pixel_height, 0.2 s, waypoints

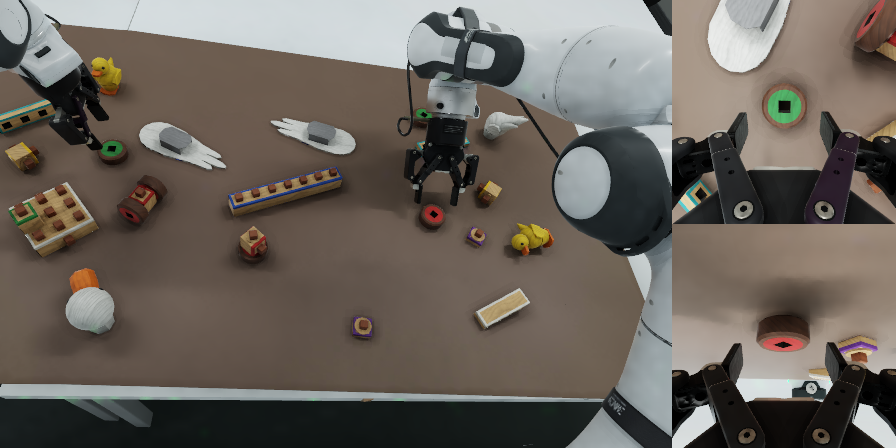R 314 678 497, 2 71 -71, 100 1 4, 74. L -326 648 559, 25 97 3, 9 1 -100, 67. Camera 714, 14 84 53, 99 -16 0

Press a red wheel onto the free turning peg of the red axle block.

R434202034500501500500 L099132066500500500501
